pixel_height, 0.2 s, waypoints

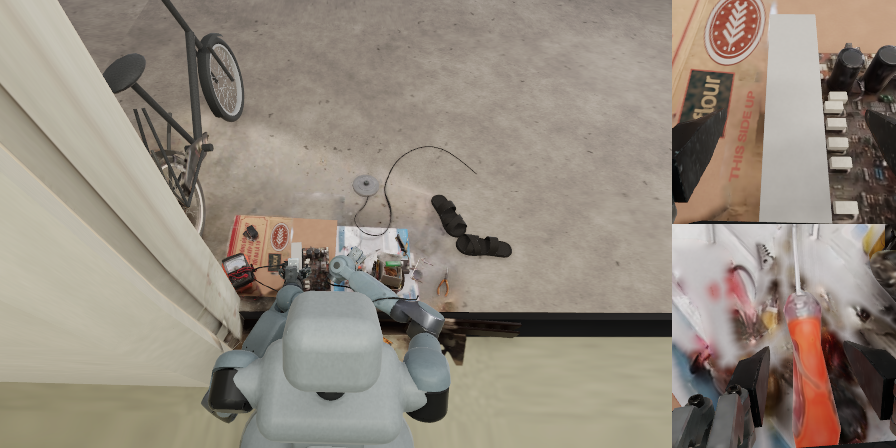R 132 1427 681, 26 88 39, 79 4 -62, 52. L -134 1333 656, -4 64 77, 100 0 6, 86. Camera 1451, 2 84 54, 100 -3 0

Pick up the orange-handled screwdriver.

R356270022500500500457 L296264119500500500499
